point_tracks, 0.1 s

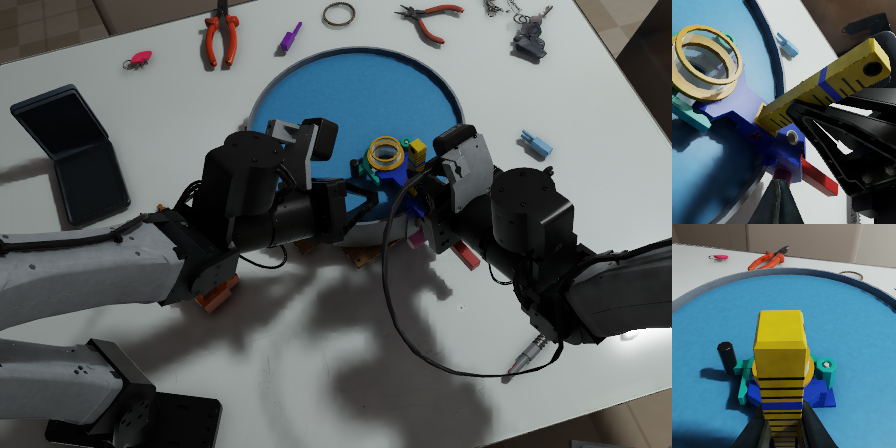R 101 -59 725, -54 -54 65, 81 -54 22, 14. L 36 -30 710, 81 -19 55, 57 6 -82, 0. Camera 737, -7 -47 -88
0: (490.4, 229.4, 0.647)
1: (409.1, 182.1, 0.721)
2: (431.1, 167.5, 0.728)
10: (278.8, 217.5, 0.643)
11: (372.3, 198.9, 0.701)
12: (361.8, 198.5, 0.718)

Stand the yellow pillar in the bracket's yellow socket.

0: (489.8, 230.2, 0.649)
1: (404.1, 186.7, 0.722)
2: (435.8, 165.4, 0.732)
10: (278.6, 217.4, 0.643)
11: (372.2, 198.9, 0.701)
12: (361.8, 198.5, 0.718)
